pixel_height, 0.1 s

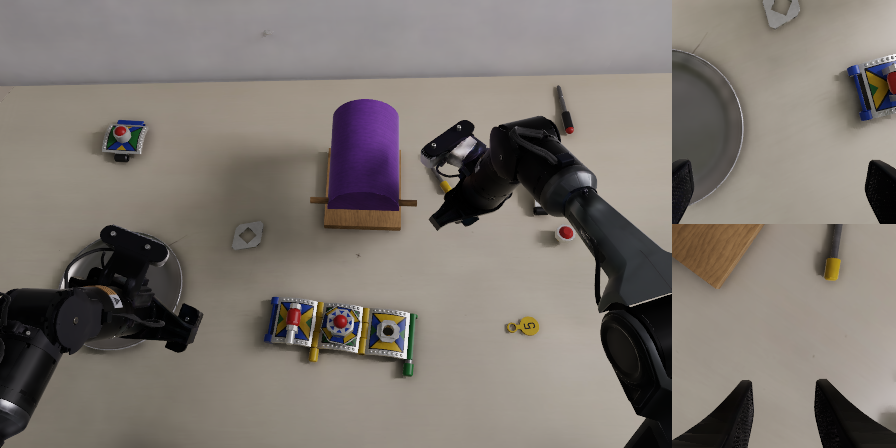R 174 749 379, -9 98 16, 82 -2 57, 35. L -247 698 215, 15 93 34, 92 0 -39, 98. Camera 872, -2 90 43, 100 3 0

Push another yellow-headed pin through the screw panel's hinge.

R463190104502508502499 L160305174500500500501
